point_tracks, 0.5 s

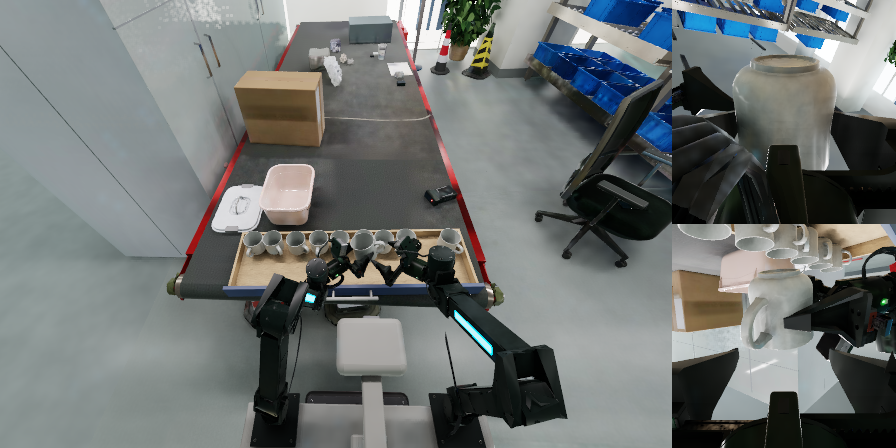R 148 91 821, -73 -32 60, -65 58 -49, 88. L 92 84 884, 82 -52 24, -50 -44 74, 75. Camera 959, -3 -64 -77
0: (419.0, 269.8, 0.749)
1: (393.0, 242.8, 0.847)
2: (373.3, 264.6, 0.794)
10: (334.3, 269.2, 0.855)
11: (355.7, 242.1, 0.919)
12: (372.1, 256.6, 0.849)

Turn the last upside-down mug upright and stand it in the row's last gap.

0: (415.6, 278.3, 0.722)
1: (391.6, 252.7, 0.832)
2: (374.4, 281.9, 0.802)
10: (331.8, 275.5, 0.853)
11: (361.2, 253.2, 0.882)
12: (368.1, 268.3, 0.872)
